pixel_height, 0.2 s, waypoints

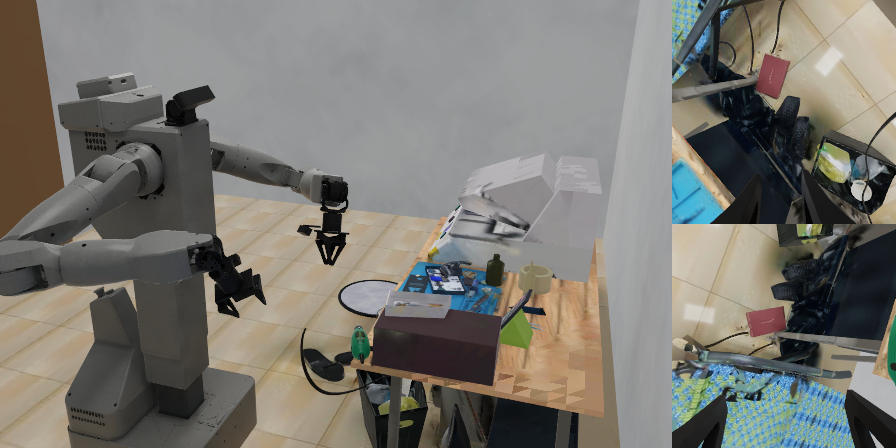R -217 749 1441, 38 85 36, 91 -42 4, 74. L -20 756 1750, -8 94 -32, -49 25 84, 25. Base. Head 0 57. Camera 882, 0 34 94, 100 0 0

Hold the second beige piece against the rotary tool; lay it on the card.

R250307133500500500501 L329261126500500500499 B510501500
